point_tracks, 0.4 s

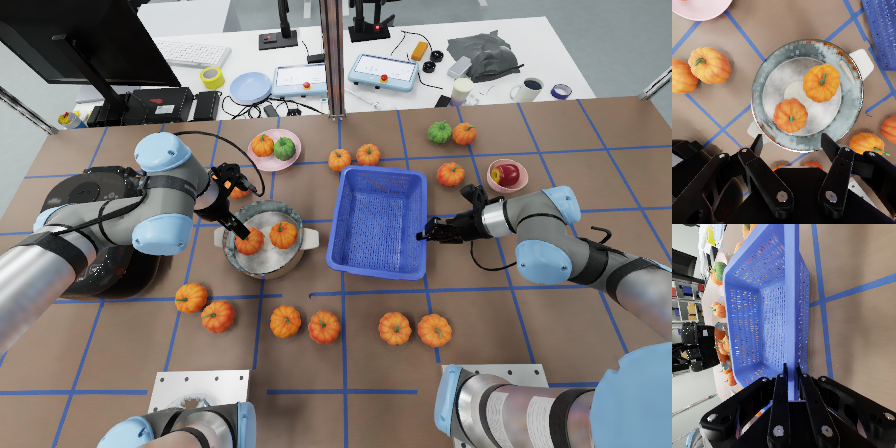R 239 36 747, -62 24 74, 77 37 52, 14. L -274 11 725, 5 42 90, 79 54 -29, 88. Camera 806, -5 -43 -90
0: (465.0, 226.7, 0.658)
1: (418.7, 234.8, 0.738)
2: (426.2, 239.1, 0.756)
10: (213.4, 206.6, 0.617)
11: (247.9, 239.2, 0.710)
12: (220.6, 217.5, 0.741)

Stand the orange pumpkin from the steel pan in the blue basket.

0: (464.9, 226.7, 0.658)
1: (420.3, 235.7, 0.742)
2: (424.6, 238.2, 0.753)
10: (213.7, 208.6, 0.622)
11: (247.6, 241.2, 0.714)
12: (221.0, 219.1, 0.746)
